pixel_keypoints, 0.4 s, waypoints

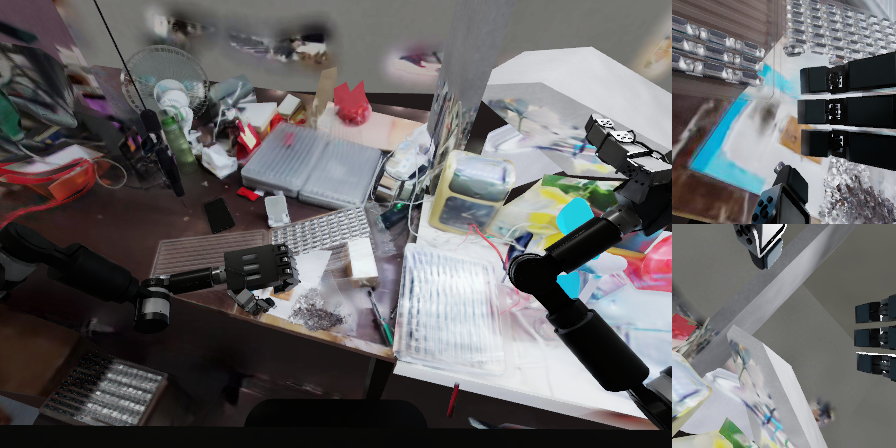R 479 -171 528, -19 -63 75, -98 18 -10, 114, tips -112 -40 144, -161 -173 131, -136 -195 131, -109 -214 123. L -163 199 881, -5 58 82, 59 -64 49, 19, tips -112 72 126, -95 95 122, -70 112 122, -48 131 116. Base. Camera 805, 0 -67 -74

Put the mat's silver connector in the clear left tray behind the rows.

R859397500t500500500i500500500m500500500r500501500 L434578489444600488435613492t500499501i500499500m500500500r500500500 B500500500
